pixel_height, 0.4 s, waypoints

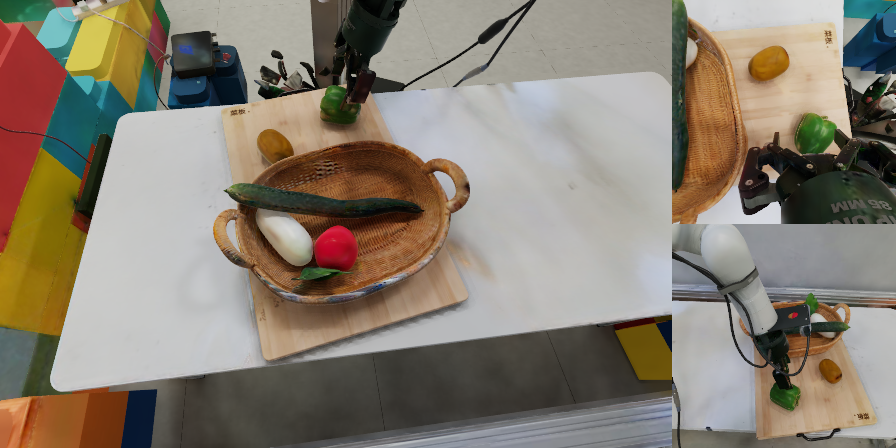R 10 440 519, -31 95 2, -21 -9 97, 89. Camera 555, 0 89 45, 100 -1 0

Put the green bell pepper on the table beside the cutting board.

R341082125492545478500
